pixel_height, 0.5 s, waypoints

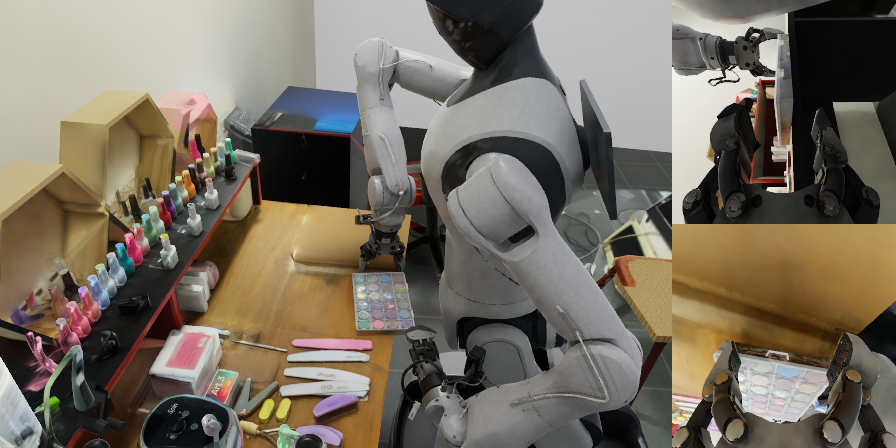R 111 876 1013, -8 100 2, 98 7 21, 96. L 176 880 774, -19 0 98, 0 100 0, 59. Camera 890, 0 58 81, 100 0 0

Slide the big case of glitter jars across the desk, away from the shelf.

R379269016500500500499 L416341009500500500501
